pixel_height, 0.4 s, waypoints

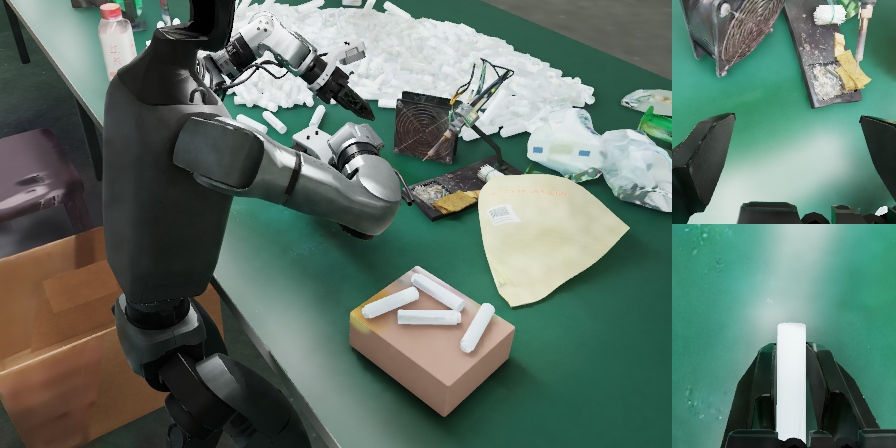R -37 648 906, -44 81 38, 68 3 74, 17. L 49 563 1050, 75 66 -7, 21 -33 -92, 80. Camera 693, 0 61 79, 100 0 0

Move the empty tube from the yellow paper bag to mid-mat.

R314210018500499498486 L363112130500499500501
